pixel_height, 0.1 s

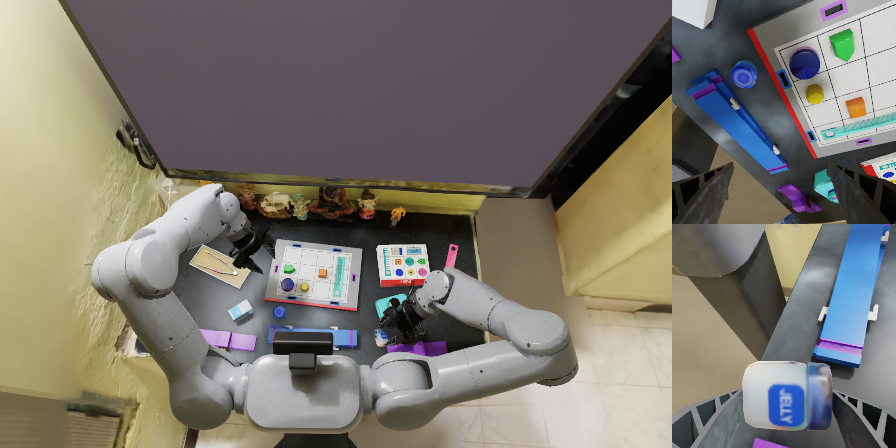R 163 1165 262, -60 73 -33, -28 20 94, 47. L -166 1063 439, 41 87 -27, 49 4 87, 56. Camera 1285, 2 88 48, 100 -2 0

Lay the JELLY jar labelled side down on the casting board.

R367340153479518518489 L283266251484499467501
